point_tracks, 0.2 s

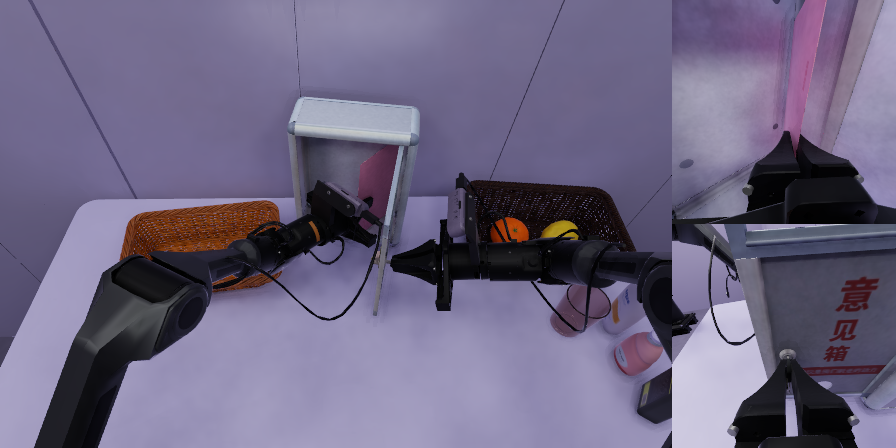R 103 63 671, -93 7 37, 20 -73 65, 4. L 57 -42 806, 71 -42 57, 70 53 -48, 3. Camera 709, 1 -63 -78
0: (478.6, 260.0, 0.627)
1: (399.2, 268.9, 0.663)
2: (400.8, 257.0, 0.679)
10: (320.4, 228.3, 0.737)
11: (369.9, 205.1, 0.800)
12: (361.3, 199.2, 0.811)

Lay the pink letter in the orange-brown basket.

0: (478.6, 260.0, 0.626)
1: (399.3, 267.9, 0.664)
2: (400.6, 257.9, 0.677)
10: (320.2, 228.0, 0.737)
11: (369.2, 204.6, 0.801)
12: (361.6, 199.4, 0.811)
